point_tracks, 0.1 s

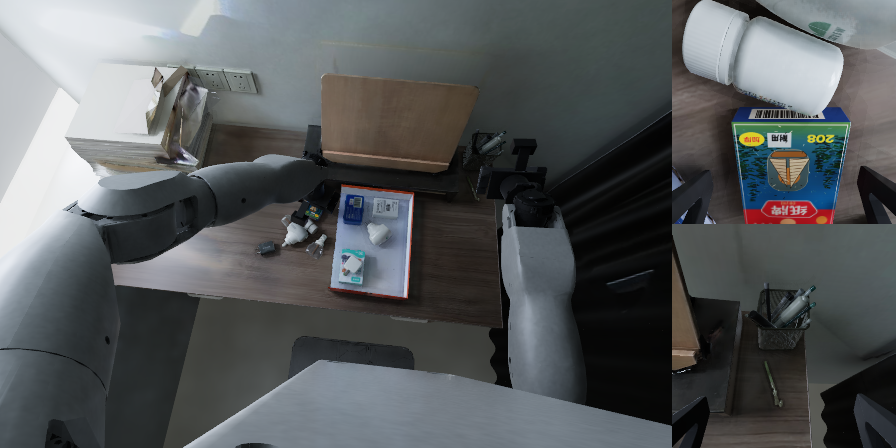R 408 -128 804, 18 -51 84, 98 6 -18, 89. L -60 -60 1008, 1 35 94, -91 -39 15, 87. Base. Head 5 69. Camera 945, -1 -35 -94
0: (517.9, 192.6, 0.704)
1: (480.3, 170.7, 0.814)
2: (528.7, 171.9, 0.794)
10: (313.4, 186.5, 0.896)
11: (300.4, 197.7, 1.016)
12: (332.2, 211.1, 1.000)
base: (0.000, 0.000, 0.000)
head: (0.094, 1.212)

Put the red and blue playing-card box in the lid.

0: (517.7, 192.7, 0.704)
1: (480.2, 170.8, 0.814)
2: (528.6, 172.0, 0.795)
10: (312.6, 186.6, 0.899)
11: (299.7, 197.8, 1.019)
12: (331.5, 211.2, 1.003)
base: (0.000, 0.000, -0.001)
head: (0.094, 1.214)
